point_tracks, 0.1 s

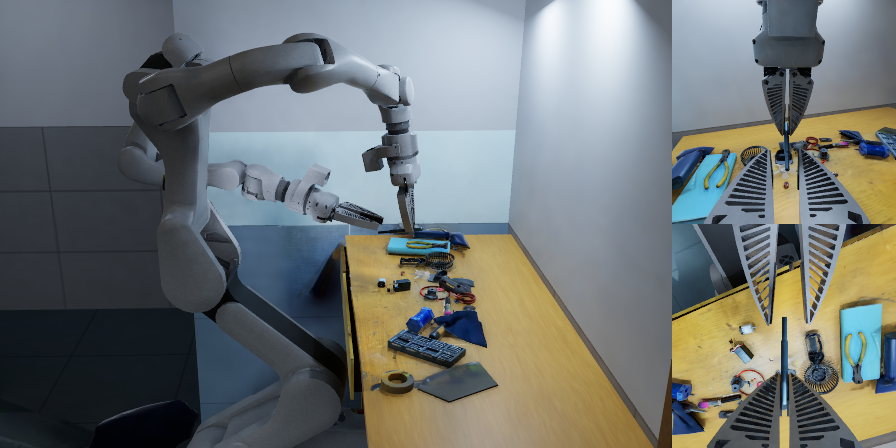R 184 4 1972, 15 94 29, 34 -33 88, 8. L 99 -5 2006, 92 32 -22, -32 32 -89, 35. Camera 817, 0 -94 -34
0: (403.8, 179.4, 1.937)
1: (408.2, 227.5, 1.960)
2: (411.0, 223.8, 1.985)
10: (331.6, 207.1, 2.032)
11: (372.0, 225.7, 1.982)
12: (378.1, 218.7, 2.031)

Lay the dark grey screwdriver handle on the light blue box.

0: (403.7, 179.3, 1.937)
1: (408.5, 226.8, 1.963)
2: (410.5, 224.2, 1.981)
10: (335.7, 209.6, 2.028)
11: (376.2, 228.1, 1.976)
12: (382.4, 221.1, 2.025)
